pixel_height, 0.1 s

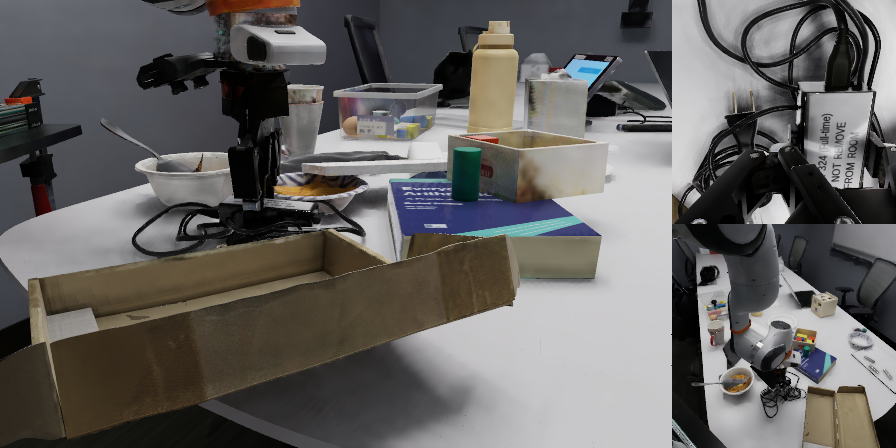R -89 187 636, -3 100 2, 14 -2 99, 46. Camera 210, 0 30 96, 100 0 0

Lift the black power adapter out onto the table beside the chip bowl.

R242211028500501502460
